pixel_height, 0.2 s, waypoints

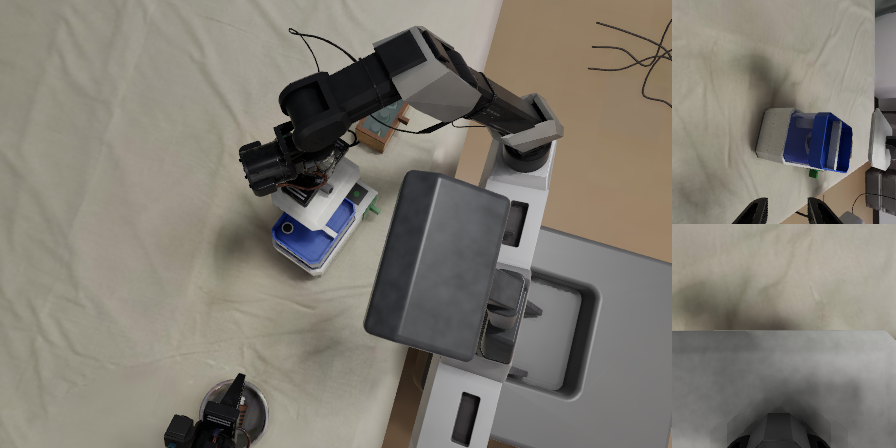R -33 802 216, -2 100 -1, 57 2 82, 26. L -148 788 -111, 21 64 74, 19 -77 61, 20. Camera 1062, 0 98 18, 100 0 0

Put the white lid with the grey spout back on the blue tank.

R322215247501497498487 L239385275500500500501
